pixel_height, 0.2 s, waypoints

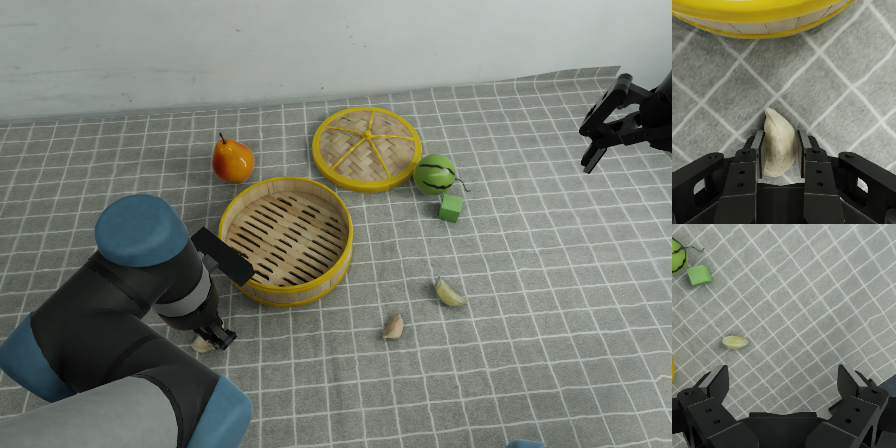R 303 351 282, 1 100 1, 84 0 -54, 85. L -188 646 232, 0 100 0, 78 0 -63, 24. Camera 669, 0 83 55, 100 0 0

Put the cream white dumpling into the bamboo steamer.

R637182318 L209326044500500500476
